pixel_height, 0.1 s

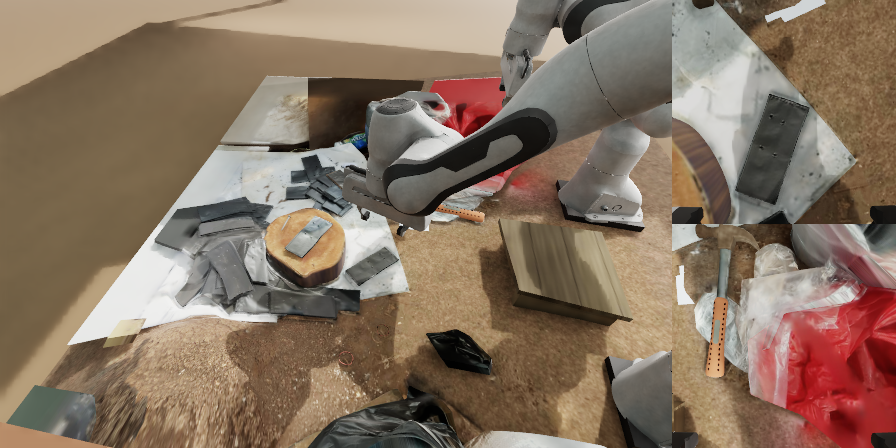R 443 425 897, -1 100 2, 23 -1 97, 78. L 110 574 570, 2 100 0, 84 -2 -55, 77. Camera 749, 0 71 70, 100 -1 0

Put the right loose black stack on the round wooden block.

L415232182499497502499
